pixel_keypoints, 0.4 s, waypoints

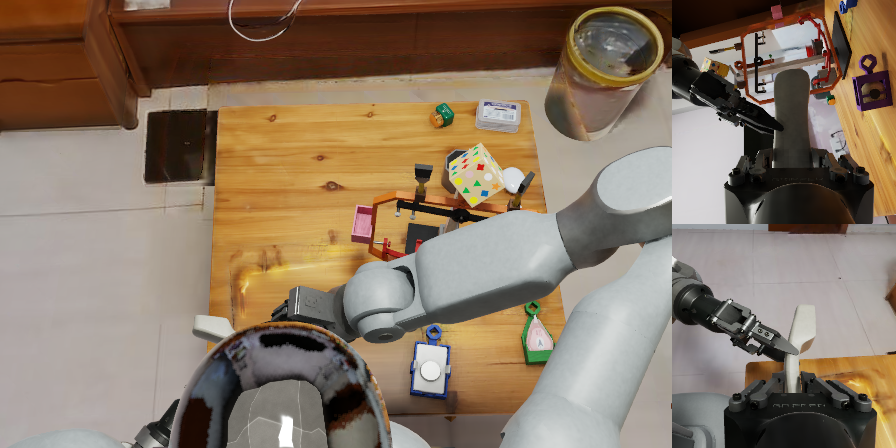R -125 184 1158, -63 27 73, 6 -92 39, 19. L -157 189 1174, 57 -77 29, -12 27 96, 46. Camera 1318, 0 -44 -90

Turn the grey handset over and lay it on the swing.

R466655500421682503422664497 L356769500403679505403670494
